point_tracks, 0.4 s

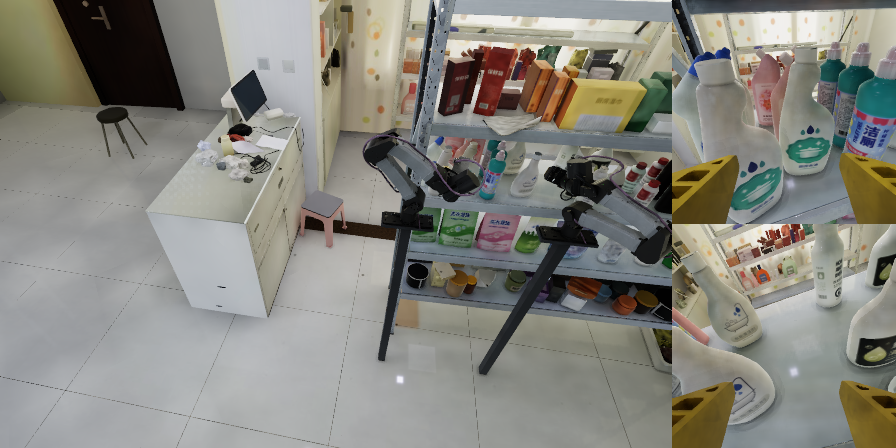R 909 -194 1477, 19 -36 91, 92 39 -4, 74. L 488 -209 1457, 39 -57 72, 92 29 -27, 72. Camera 1031, 0 -72 -69
0: (571.7, 183.9, 1.368)
1: (549.0, 171.7, 1.479)
2: (570.9, 180.6, 1.476)
10: (453.4, 186.6, 1.370)
11: (469.8, 174.7, 1.445)
12: (446.5, 168.9, 1.470)

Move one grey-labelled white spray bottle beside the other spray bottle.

0: (568.0, 183.5, 1.374)
1: (547.6, 169.0, 1.480)
2: (569.6, 178.1, 1.475)
10: (453.4, 186.6, 1.370)
11: (469.8, 174.6, 1.445)
12: (446.4, 168.9, 1.470)
